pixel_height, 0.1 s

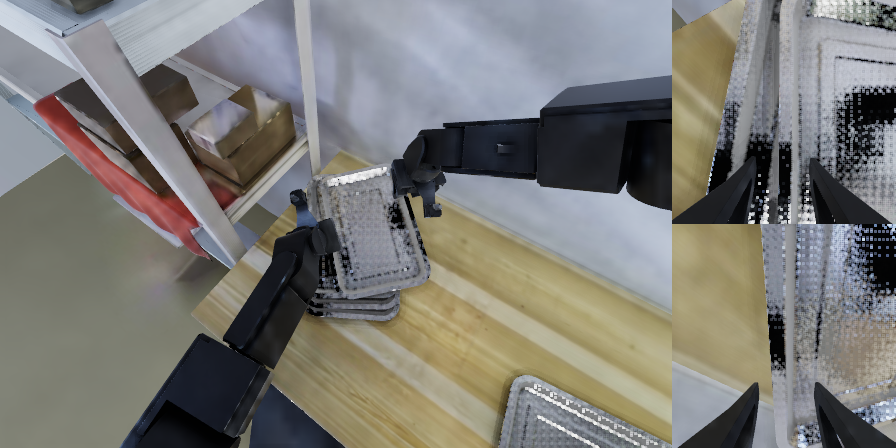R 153 565 404, -15 99 9, -98 -13 -18, 43. L -31 600 314, 24 79 57, 92 -36 12, 41. Base. Camera 646, -1 87 50, 100 1 0

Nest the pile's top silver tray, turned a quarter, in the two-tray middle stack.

R405193081500500500499 L326236045499499498499 B500500500
